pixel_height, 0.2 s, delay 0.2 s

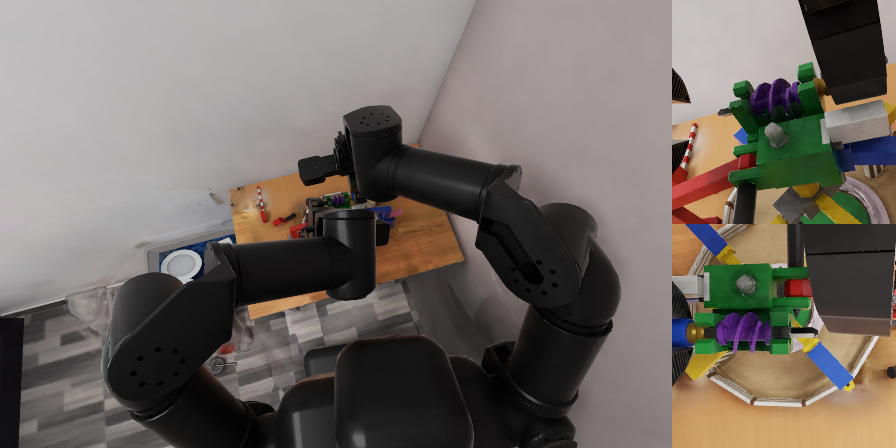R 45 726 316, 2 100 -2, -21 3 98, 18. L -69 712 272, -28 74 61, -6 62 -78, 24. Camera 908, -1 95 31, 100 1 0

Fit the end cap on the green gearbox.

R356195182500499500482 L311210196500500500501
